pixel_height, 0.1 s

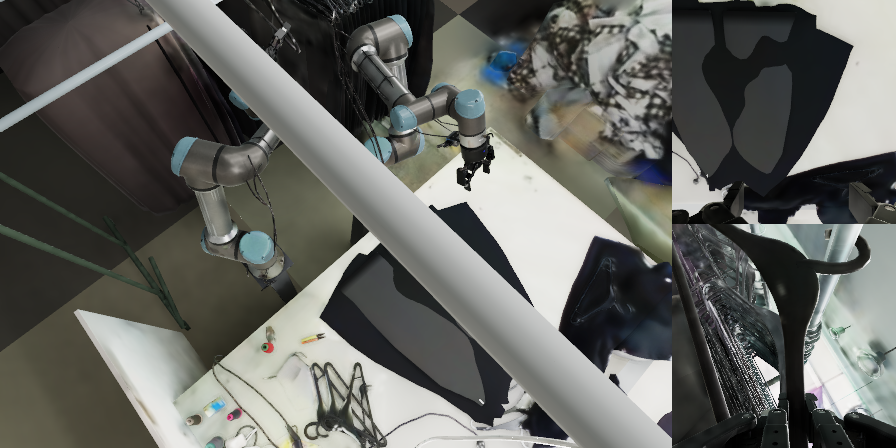R -173 1015 1104, 50 -17 85, 30 -89 -34, 16. L 461 1126 566, 33 88 -35, 74 -2 67, 88. Camera 1743, 0 94 35, 100 0 0

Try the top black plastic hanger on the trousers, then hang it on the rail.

R286029725500500500484 L477181618500500500501
